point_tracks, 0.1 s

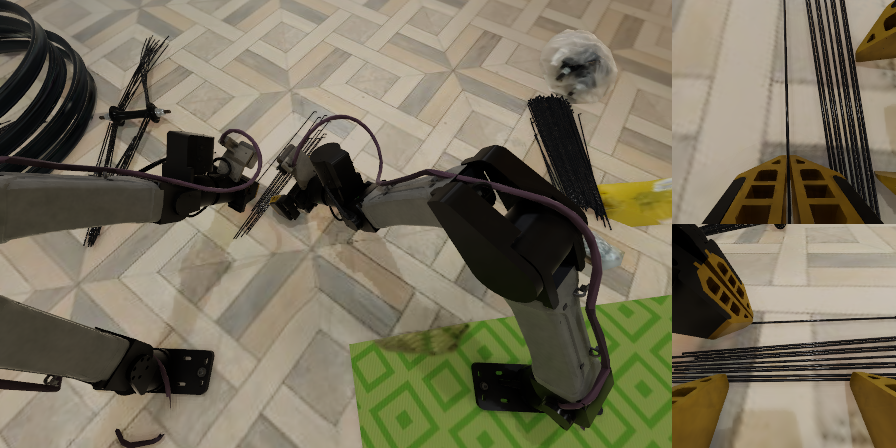R -109 -93 635, -75 -22 62, 52 -79 34, 94. L -195 -90 634, 33 -21 92, 87 45 -21, 2. Camera 553, -1 -40 -91
0: (326.7, 191.4, 0.560)
1: (274.4, 202.5, 0.616)
2: (302.7, 166.1, 0.655)
10: (212.8, 189.9, 0.523)
11: (255.3, 187.1, 0.631)
12: (247.9, 183.1, 0.636)

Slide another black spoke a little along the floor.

0: (326.8, 191.4, 0.560)
1: (274.4, 202.5, 0.616)
2: (302.7, 166.1, 0.655)
10: (212.4, 190.3, 0.525)
11: (253.8, 188.2, 0.635)
12: (246.8, 184.7, 0.639)
